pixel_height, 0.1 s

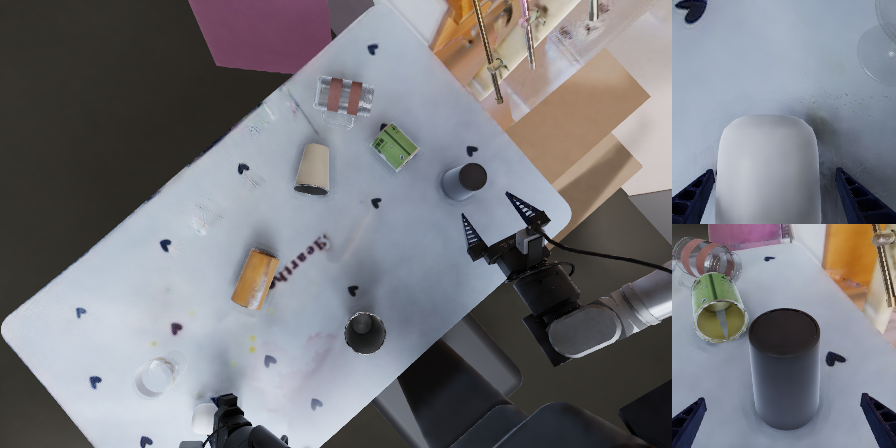R 310 822 77, -41 35 84, 90 0 44, 102. L -275 897 -381, -66 75 4, 7 0 100, 79. Camera 930, 0 100 5, 100 0 0

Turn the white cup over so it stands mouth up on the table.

R487206108500500500501 L213418029501500517499
